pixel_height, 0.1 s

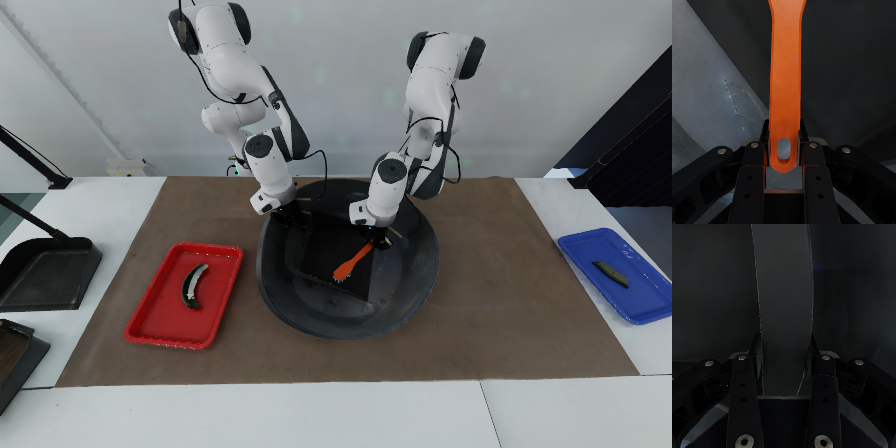R -111 706 486, 18 98 -4, -96 19 19, 40. L 142 735 437, -1 100 0, -72 0 70, 24. Camera 803, 2 81 58, 100 -3 0

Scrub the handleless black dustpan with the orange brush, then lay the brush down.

R298229093500500500460 L378239068500475500476
